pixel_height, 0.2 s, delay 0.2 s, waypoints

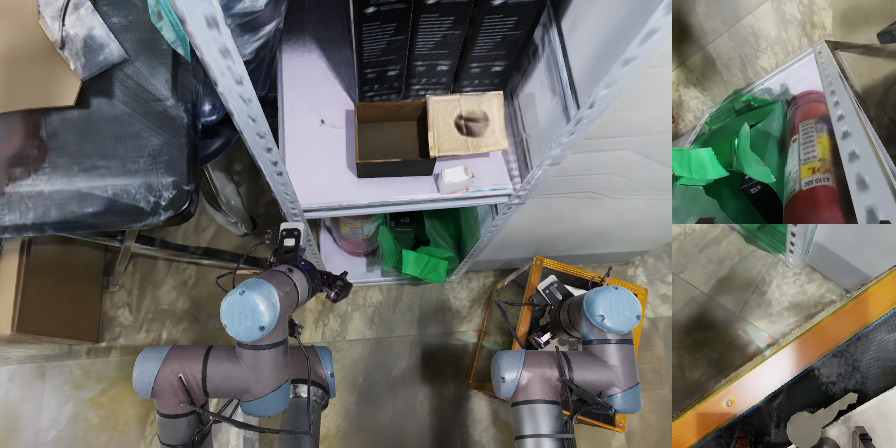R 384 1131 104, 0 100 0, 81 0 59, 61. L -86 945 207, 25 88 41, -86 1 52, 87. Camera 1555, -6 96 29, 100 6 0

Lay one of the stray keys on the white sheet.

R548327422501501501474
